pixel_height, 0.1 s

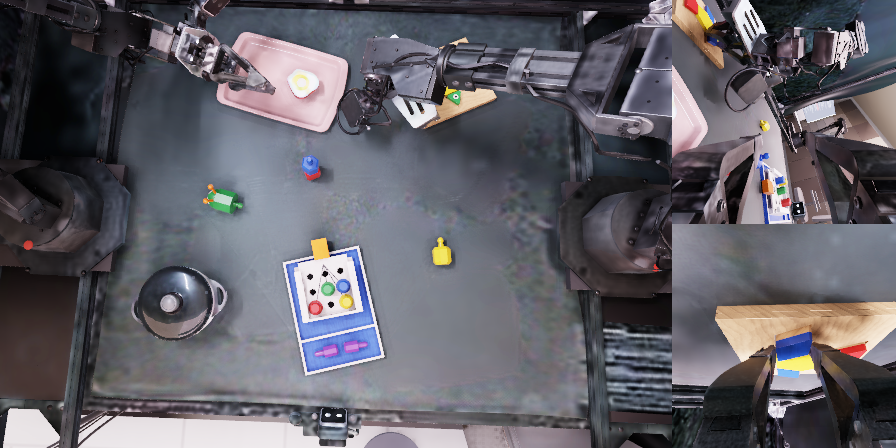R 164 680 345, 46 86 21, -41 -1 91, 25. L -111 582 307, 93 0 -38, -13 -94 -31, 37. Camera 708, 0 99 15, 100 0 0

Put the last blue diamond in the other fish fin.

R429092025500501499490 L265085126500500500501
